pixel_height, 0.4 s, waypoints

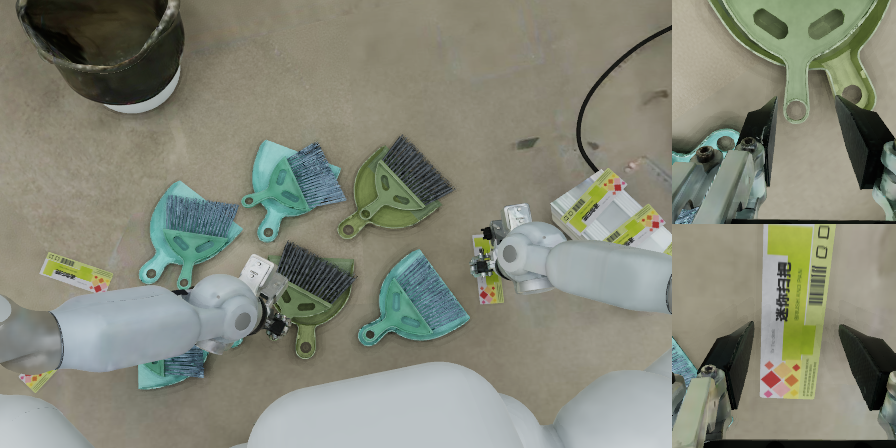R 295 1443 292, 1 99 14, 100 -2 9, 56. L -107 1374 182, 17 98 10, 86 -10 -50, 35. Camera 1473, 0 97 25, 100 0 0

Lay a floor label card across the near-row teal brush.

R489267011500501500501 L276319099500500500501
